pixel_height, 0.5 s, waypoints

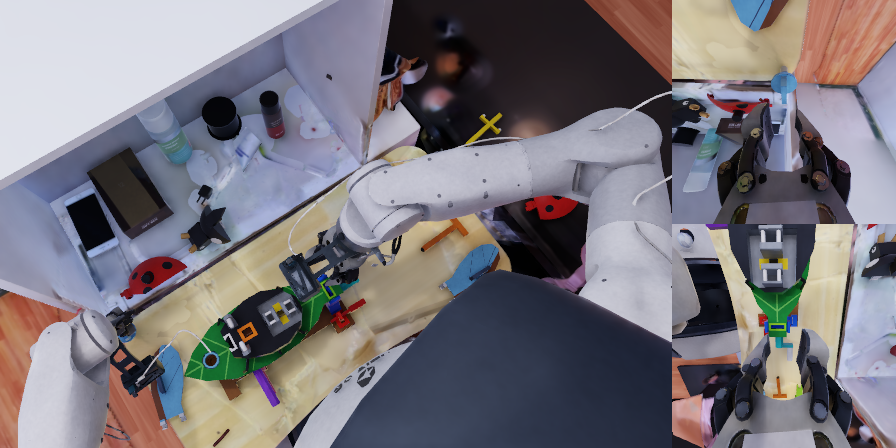R -21 962 211, -37 90 -23, -53 0 85, 37. L -422 1065 124, -16 96 22, -79 1 -62, 30. Camera 1150, 0 95 30, 100 0 0

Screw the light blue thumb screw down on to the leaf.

R401212141505500490525 L114329086500500500501
